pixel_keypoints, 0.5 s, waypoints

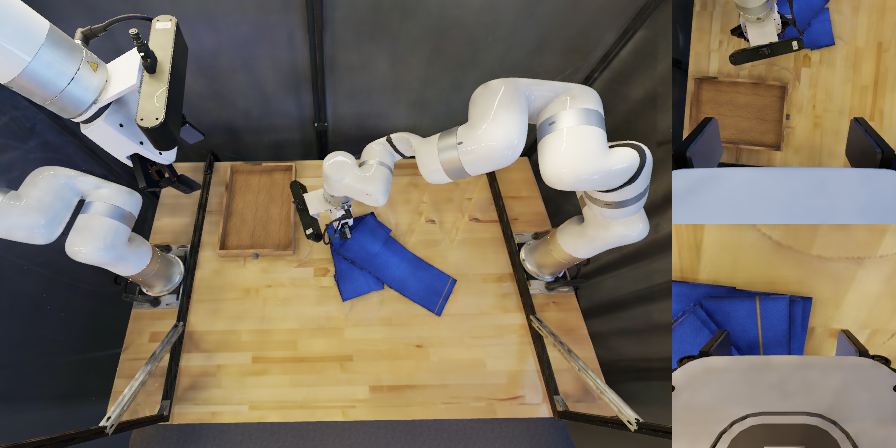R 8 0 945, 1 43 90, -33 -85 41, 89. L -225 -97 517, 38 33 86, 11 91 -40, 89. Camera 890, -1 -43 -90

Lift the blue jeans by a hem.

R503471505506513516500489493
